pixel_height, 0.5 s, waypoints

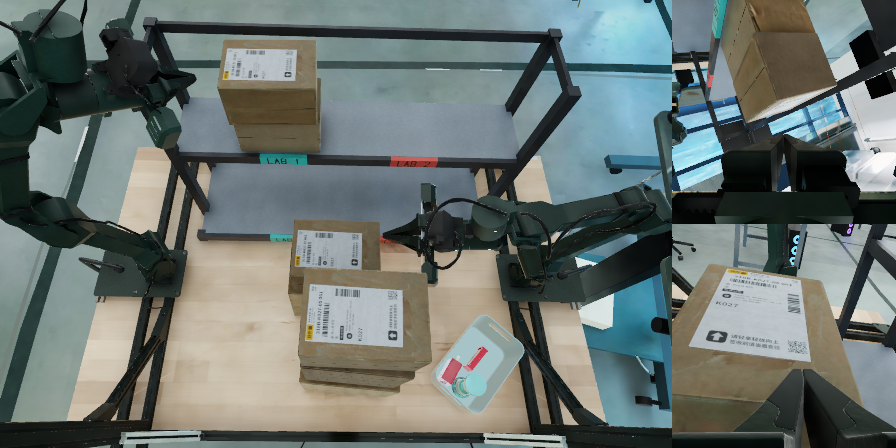R 120 708 311, -96 27 9, 4 -17 98, 0. L -222 493 484, 72 38 58, -47 -34 81, 0. Camera 1028, 2 90 43, 100 -3 0

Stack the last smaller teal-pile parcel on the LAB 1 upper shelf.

R400253279503495499500 L188080535500500500500
